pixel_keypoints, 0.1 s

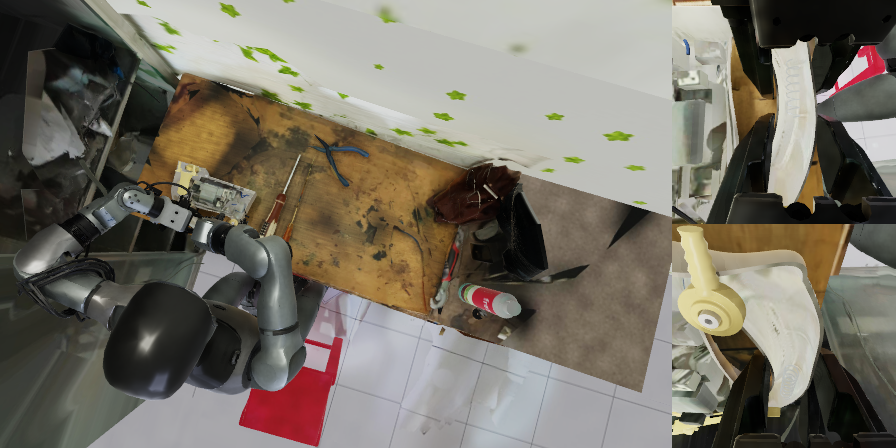R -309 14 875, -30 -3 95, -33 94 -7, 28. L -335 3 867, 56 36 75, -41 90 -12, 28. Camera 940, 0 -7 -100

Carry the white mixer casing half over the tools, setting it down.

R371506525374498520371509523 L316470522360502522363491517
